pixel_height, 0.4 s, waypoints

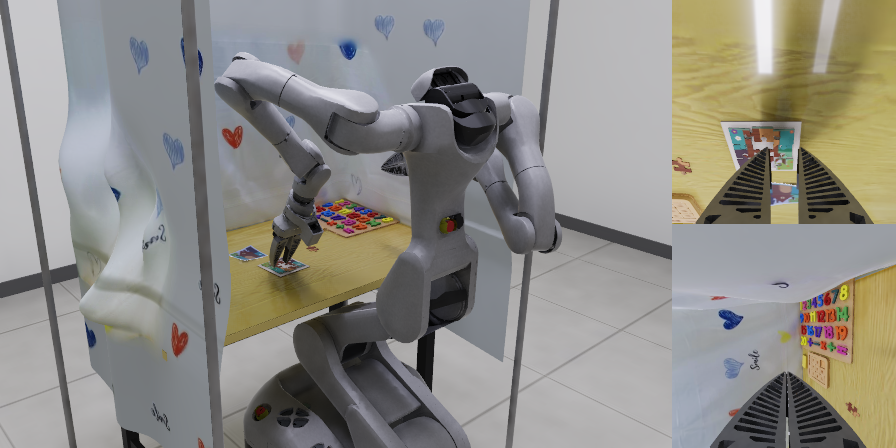R 151 553 2014, -59 37 72, 21 93 -30, 0. L -160 772 1818, -30 89 34, -74 1 -67, 35. Camera 810, 0 34 94, 100 0 0

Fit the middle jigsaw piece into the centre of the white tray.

R386167257500500500500 L297244035503519505502
